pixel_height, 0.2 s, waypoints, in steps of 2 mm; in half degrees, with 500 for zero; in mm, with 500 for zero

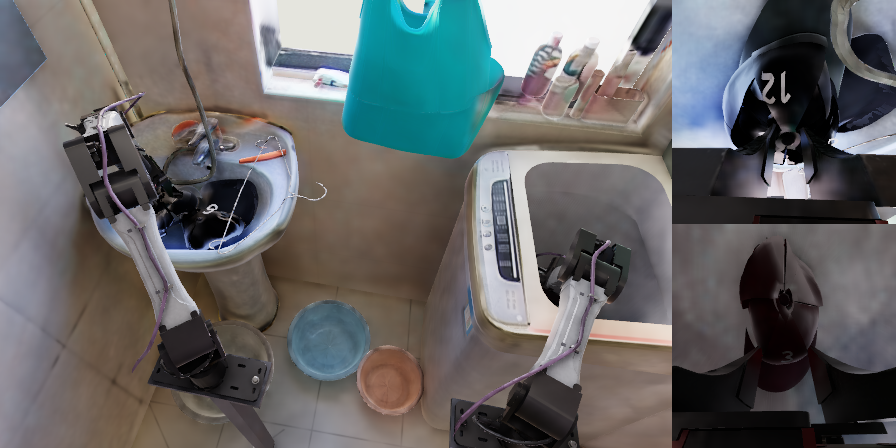R 535 1145 503, 10 96 26, 98 -5 -19, 61. L -422 809 668, 10 98 15, 78 -18 60, 31. Camera 1288, 0 80 59, 100 0 0

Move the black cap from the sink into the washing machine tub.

R527321072499500500460 L163202240498500501469
